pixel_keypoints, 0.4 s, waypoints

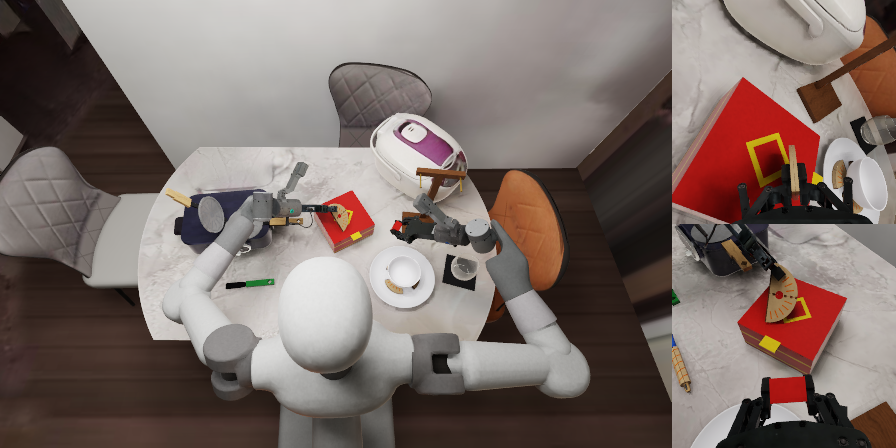R 194 12 1109, -74 -9 67, 47 -78 41, 30. L -13 -54 1215, 81 -1 58, 58 10 -81, 6. Camera 1202, -1 -47 -88

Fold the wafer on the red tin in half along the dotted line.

R596511500559513502563498498 L470476489498479505496476496
